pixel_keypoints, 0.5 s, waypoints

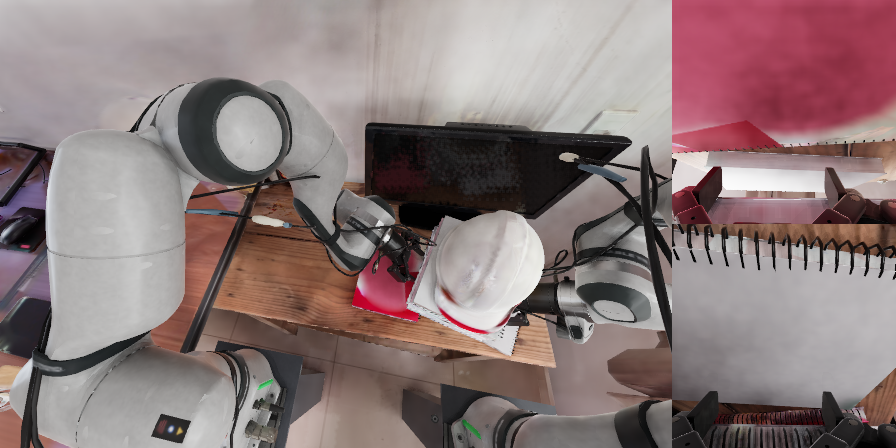R 437 203 732, -49 18 86, -43 80 -41, 89. L 258 136 787, 73 57 37, 42 -81 41, 89. Camera 829, -8 -49 -86

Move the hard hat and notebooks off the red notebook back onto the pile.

R729625470679589475670641475 L592538469620552465610595470
